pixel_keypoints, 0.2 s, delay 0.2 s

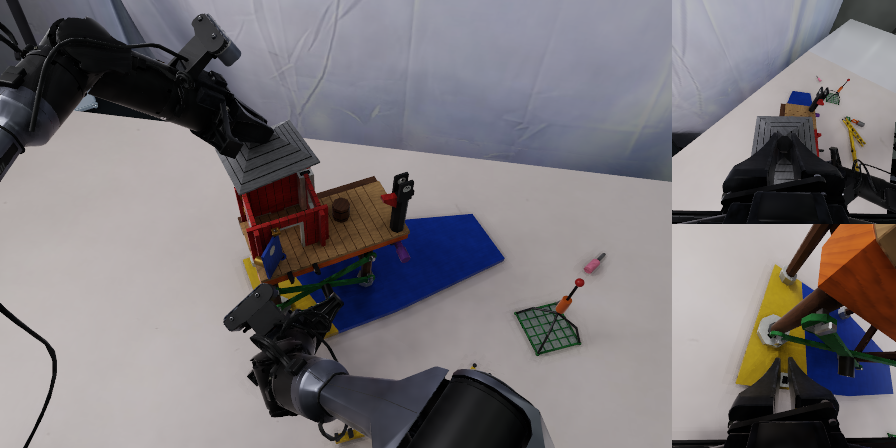R -55 153 777, 1 -5 100, 73 -69 -4, 9. L -98 -121 650, 70 18 69, 44 65 -62, 16. Camera 734, 0 -61 -79

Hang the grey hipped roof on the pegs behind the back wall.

R457688506460663505471647505 L354330509439396514435382499
